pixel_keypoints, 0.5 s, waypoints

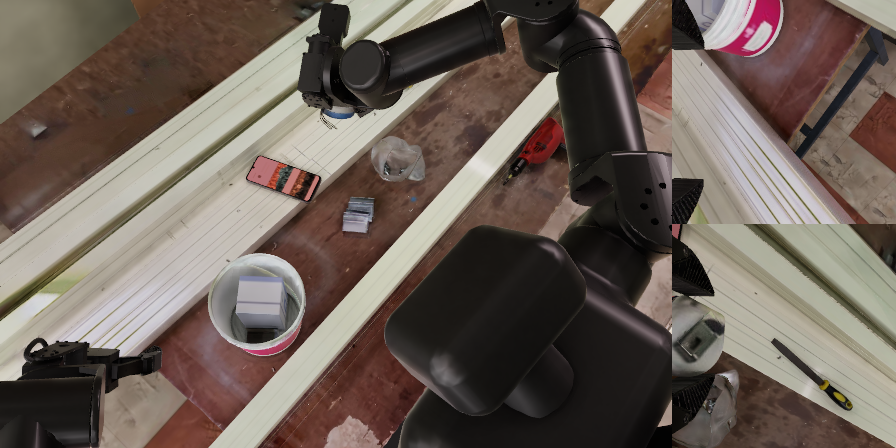R 6 -243 1102, 14 1 99, 98 17 -14, 70. L -354 211 907, 2 1 100, -100 -3 2, 105. Camera 1140, 0 -43 -90

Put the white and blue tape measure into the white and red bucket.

R488293476480317477513324481 L256715500252686500329690500
